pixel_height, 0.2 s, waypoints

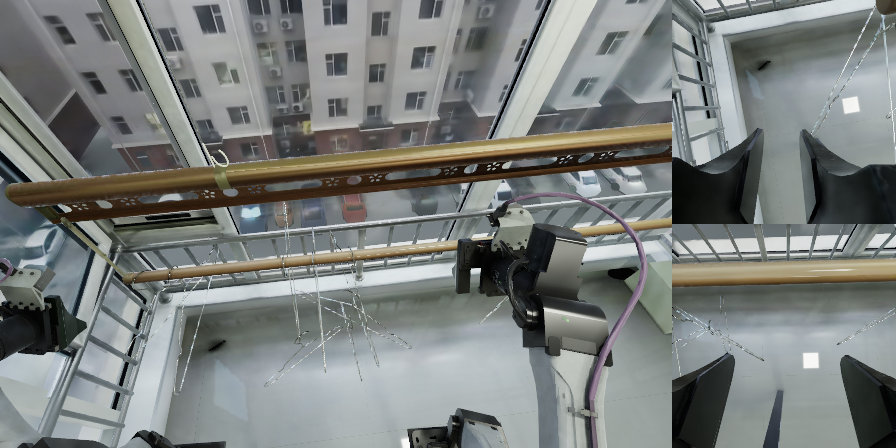R 267 552 326, -7 57 82, 100 1 8, 87. L -548 605 243, 4 66 75, 100 3 -8, 30. Camera 859, -2 78 63, 100 3 0

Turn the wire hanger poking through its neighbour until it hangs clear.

L087346209487525501501
